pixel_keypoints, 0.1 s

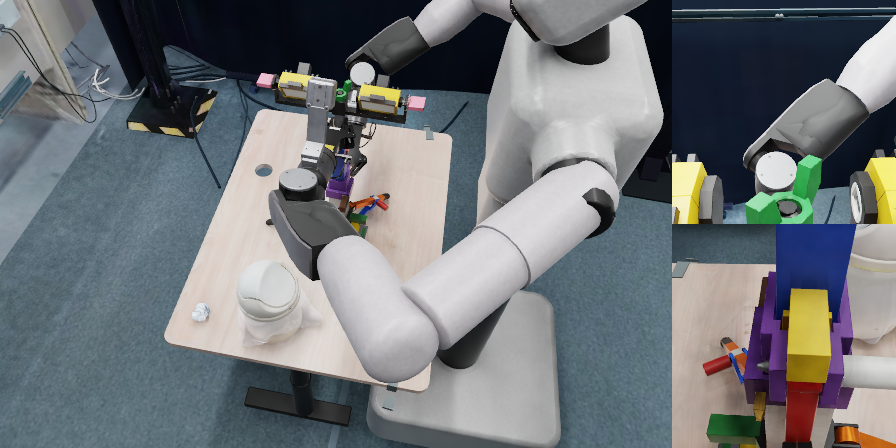R 19 -100 1258, -18 98 -11, -98 -16 12, 0. L 5 -196 1032, 23 -59 77, 97 19 -14, 18. Camera 1121, 0 -60 -80

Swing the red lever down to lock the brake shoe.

R517366499512440499504438499 L487395500509351501496349499
